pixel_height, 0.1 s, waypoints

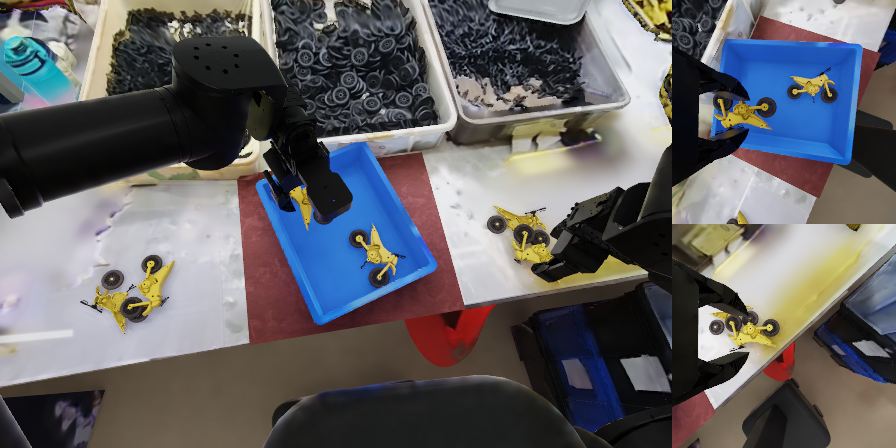R 384 652 199, 9 98 16, -54 18 -82, 63. L -56 607 290, 2 100 -1, -86 1 -52, 51. Camera 701, 0 93 36, 100 0 0

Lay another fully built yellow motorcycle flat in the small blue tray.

R544254031500500500501 L306202070499501501485
